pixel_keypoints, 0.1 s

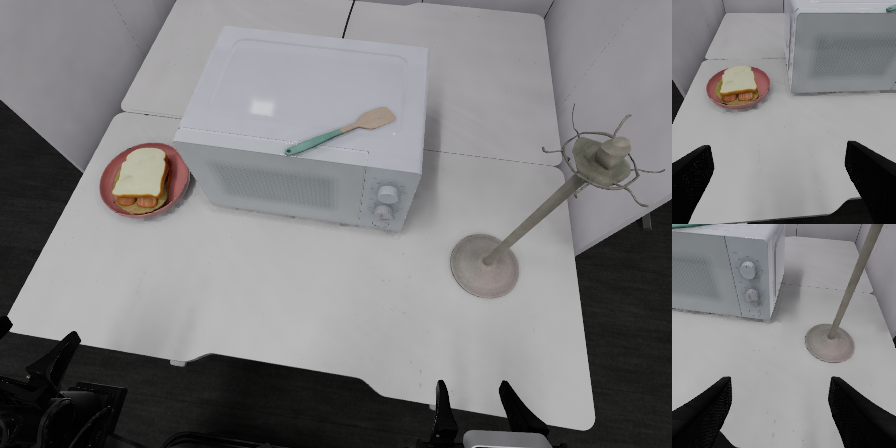R 175 215 465, 3 -56 83, 100 1 -3, 75. L -410 150 500, 20 -57 80, 98 18 -12, 100. Camera 783, 0 -43 -90

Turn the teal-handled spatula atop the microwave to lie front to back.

R660853523589708514655700522
